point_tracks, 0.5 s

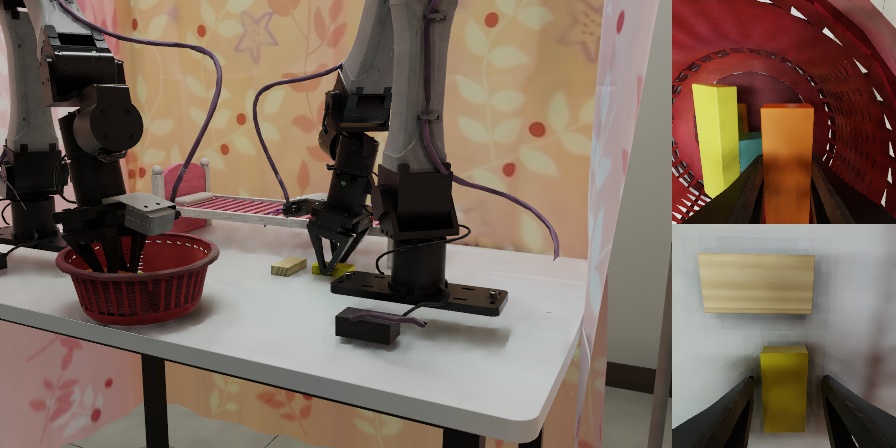R -5 57 959, -21 93 29, 39 -19 90, 46. L -261 61 763, 17 98 12, -41 18 -89, 28. Camera 269, 1 -98 -20
0: (349.7, 186.2, 0.924)
1: (323.9, 267.5, 0.930)
2: (341.3, 256.6, 0.989)
10: (97.2, 176.5, 0.749)
11: (104.1, 280.3, 0.742)
12: (132.9, 270.1, 0.785)

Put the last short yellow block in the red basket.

0: (351.2, 192.8, 0.924)
1: (332.1, 270.3, 0.949)
2: (337.5, 266.9, 0.967)
10: (97.1, 176.0, 0.749)
11: (100.0, 281.2, 0.736)
12: (136.3, 268.5, 0.790)
